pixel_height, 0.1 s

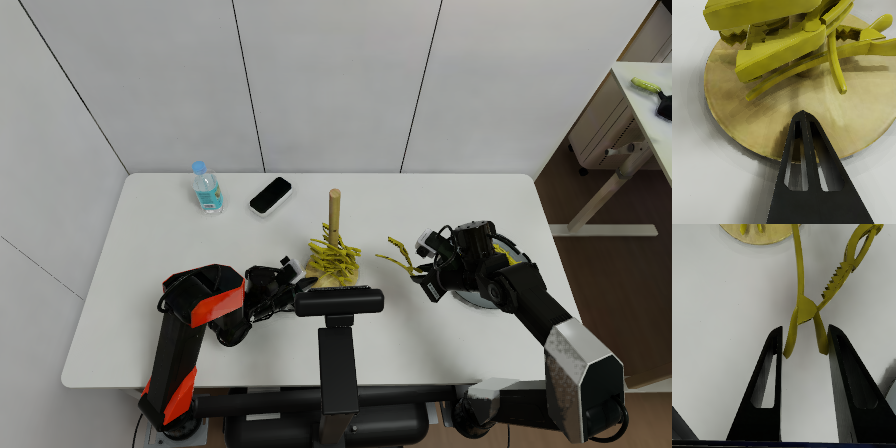R 193 787 382, -53 75 40, 63 4 77, 23. L -36 938 436, 75 37 55, 58 2 -81, 0. Camera 953, 2 84 54, 100 -2 0

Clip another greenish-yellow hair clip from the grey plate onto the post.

R392270186504488502477 L311287000494500506500
